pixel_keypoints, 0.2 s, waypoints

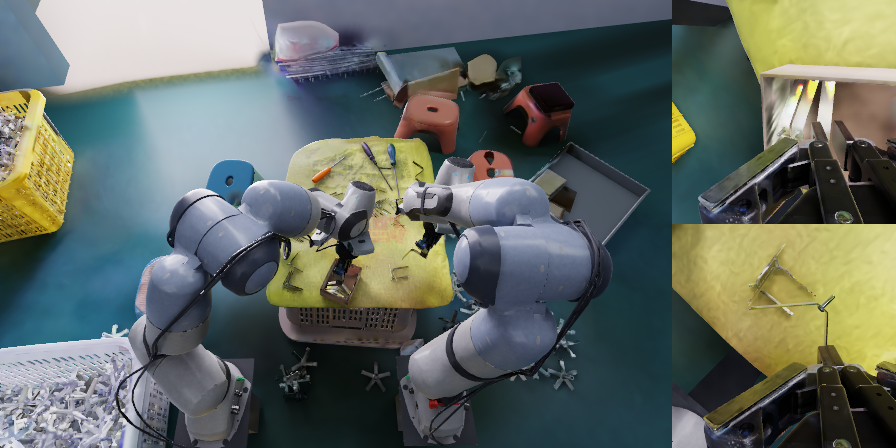R 276 91 1214, -11 72 69, 69 -44 57, 2. L 13 176 1228, -17 81 56, 36 -48 80, 13. Camera 1188, 0 -52 -85

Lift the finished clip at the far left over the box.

R592489507579538495579534493 L510538486505578484502586490
